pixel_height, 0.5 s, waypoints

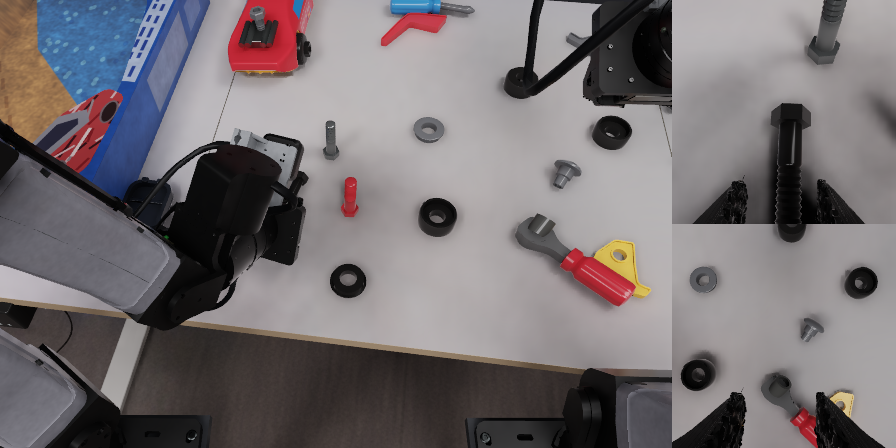R 236 334 350, 2 86 50, 100 0 -4, 36. L -70 538 369, 25 61 75, 95 0 -32, 35. Camera 555, -1 85 53, 100 1 0

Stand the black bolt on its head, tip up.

R613085221500500500499 L285201015500503500501
